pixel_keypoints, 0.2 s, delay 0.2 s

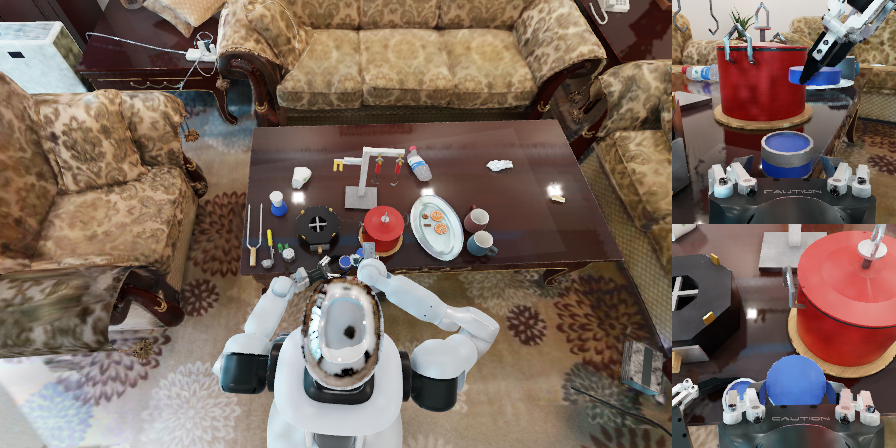R 112 130 1425, 0 -10 100, 100 2 0, 64. L 39 168 1498, 85 -29 44, 48 77 -42, 75. Camera 1405, 1 -48 -87

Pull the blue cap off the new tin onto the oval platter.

R562556494552545495562547494 L483572490514573488502542492
